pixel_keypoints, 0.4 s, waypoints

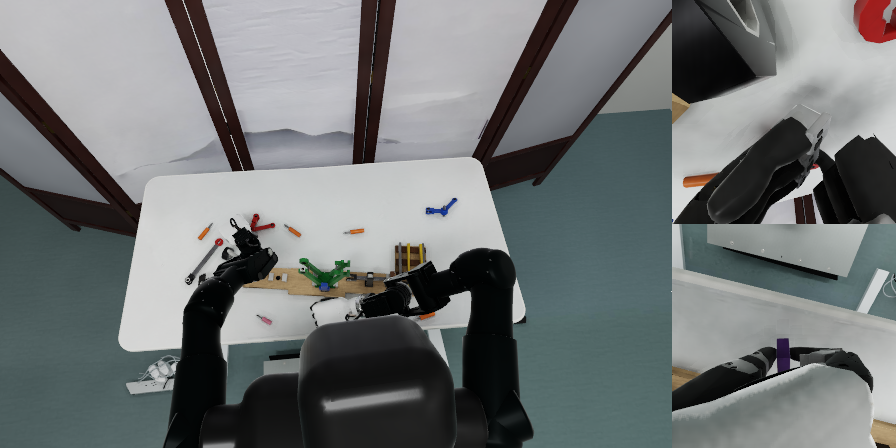R -21 272 1096, -3 38 93, -95 27 -15, 9, tips -18 144 183, -14 175 188, -25 143 149, -46 148 144, -68 151 138. L -272 19 1272, 37 -1 93, -70 -66 27, 23, tips 44 119 189, 45 182 194, 49 130 149, 69 135 140, 89 138 130. Camera 1143, 0 -47 -88

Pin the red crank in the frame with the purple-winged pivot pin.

R493636500495645499489648501t500500500m500500500 L391504480413500480417506485
